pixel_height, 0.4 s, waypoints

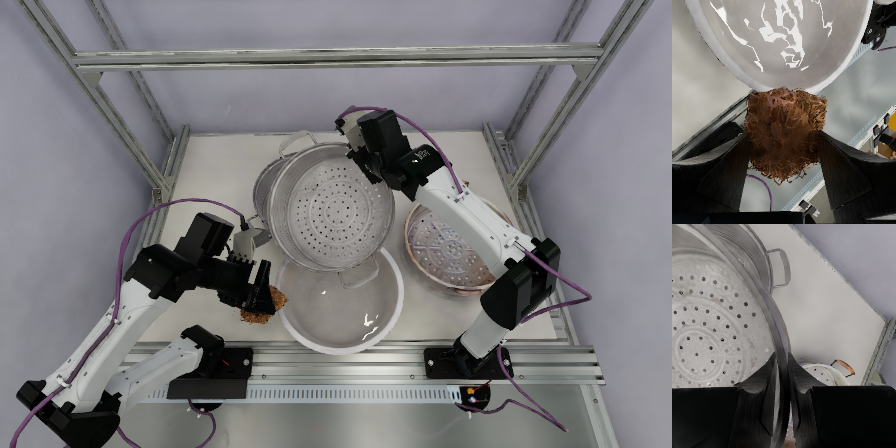R 66 662 554, -25 61 75, 77 -34 54, 9. L -172 746 254, 59 80 12, 76 -50 -42, 64. Camera 953, -2 86 51, 100 2 0

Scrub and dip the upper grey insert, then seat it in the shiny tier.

R373152358524471499491 L258293236499494486460
